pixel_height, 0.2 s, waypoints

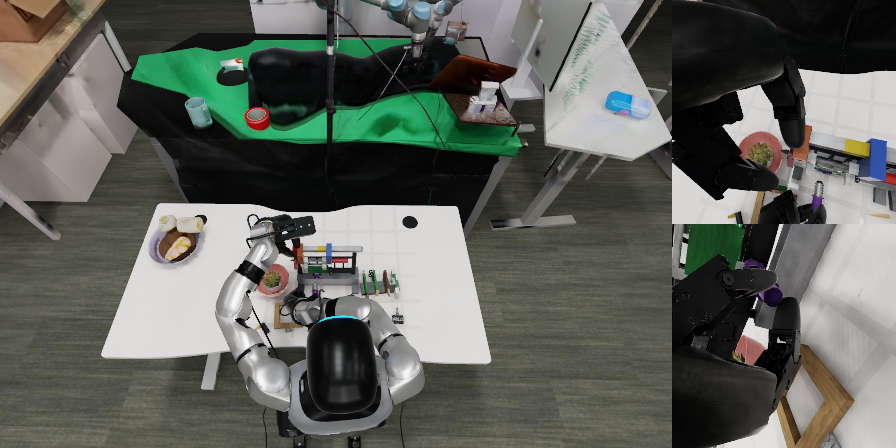R -72 1074 459, 55 39 74, -59 81 1, 16, tips -8 76 126, 1 101 124, -44 50 62. L -122 862 510, 36 86 -36, -28 -26 -92, 29, tips -15 -68 126, -14 -107 125, -52 -47 58. Camera 1138, -1 82 57, 100 1 0

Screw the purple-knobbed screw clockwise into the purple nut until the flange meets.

R316294068503502501484i500500500 L294250276500500500505t500500500i500501500
